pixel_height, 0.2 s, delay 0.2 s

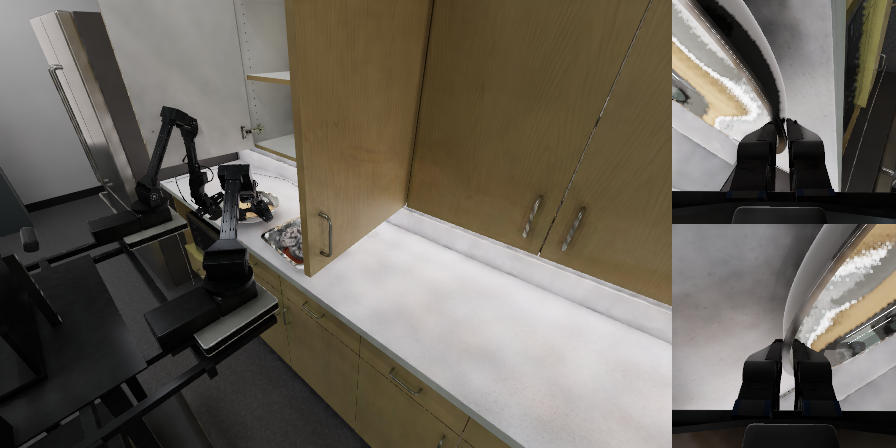R -338 722 1261, 0 78 63, -62 -49 61, 8. L -575 714 1293, 7 75 66, -77 46 -44, 8. Camera 780, 0 52 85, 100 0 0

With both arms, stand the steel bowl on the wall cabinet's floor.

R265201142501501500492 L216198143500501499492
